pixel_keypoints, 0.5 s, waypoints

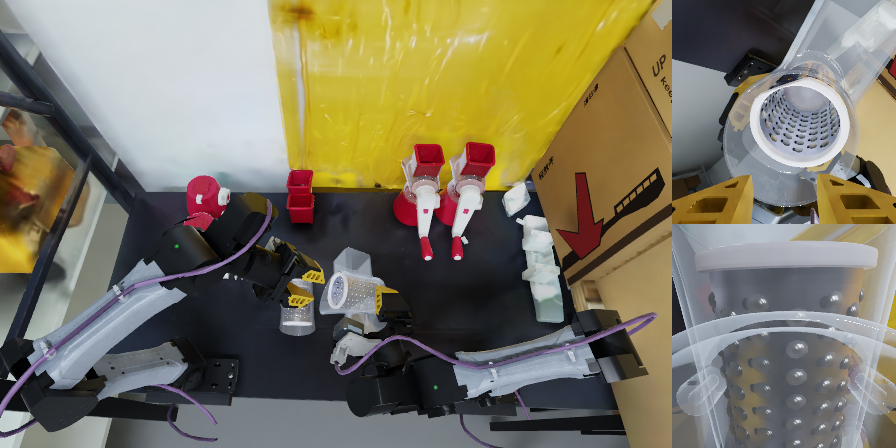R 61 147 756, -29 -78 56, 49 -62 -61, 71. L -41 110 701, 76 39 52, 52 -84 -12, 27. Camera 969, 2 -46 -89

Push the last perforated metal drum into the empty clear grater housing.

R555709496525626480540606514 L415559493483576491468613492
